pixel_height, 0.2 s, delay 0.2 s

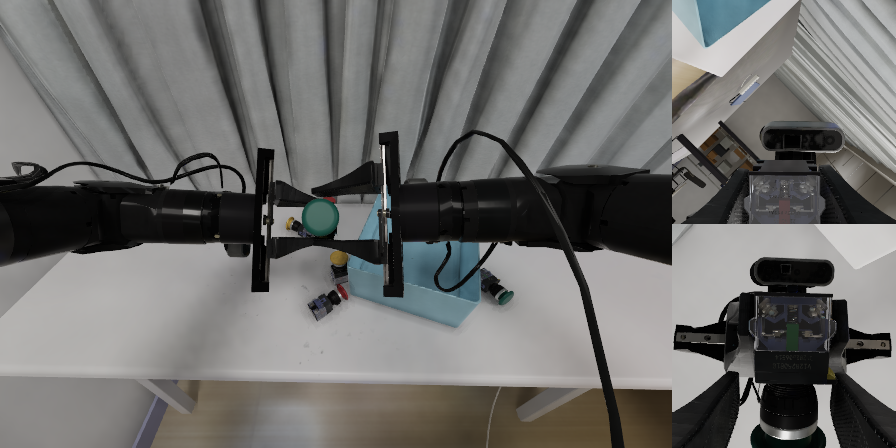R -11 185 221, -96 20 18, 2 71 -71, 47. L -17 213 246, 96 21 17, 2 -69 73, 34. Camera 486, 0 66 75, 100 0 0

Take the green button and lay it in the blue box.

R325218302500497502501 L321222272501500500466
